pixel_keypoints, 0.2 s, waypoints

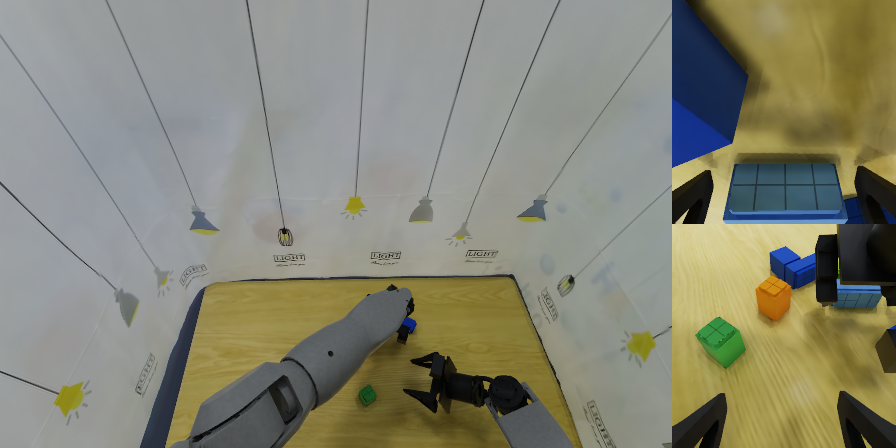R 184 370 803, -81 7 59, 38 -70 60, 69. L 75 290 947, -31 50 80, -40 70 -59, 87. Base. Camera 931, 1 -64 -77

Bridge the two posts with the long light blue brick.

R626744500571757497580699503 L544633500522667513531637487 B500500500
